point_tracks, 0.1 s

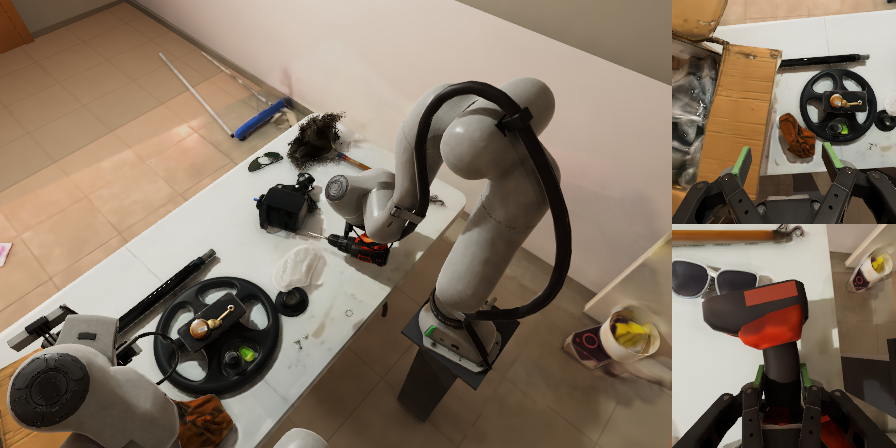R 138 23 1302, 40 32 86, 74 45 -51, 47. L -399 262 715, -36 30 88, 66 -59 47, 90. Camera 1125, 0 -60 -80
0: (367.8, 218.7, 1.198)
1: (372.4, 226.6, 1.319)
2: (389.6, 236.5, 1.285)
10: (87.8, 381.4, 0.609)
11: (128.5, 355.5, 0.740)
12: (67.9, 405.1, 0.689)

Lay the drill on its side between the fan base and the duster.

0: (367.0, 221.2, 1.198)
1: (376.5, 230.6, 1.309)
2: (383.2, 235.1, 1.296)
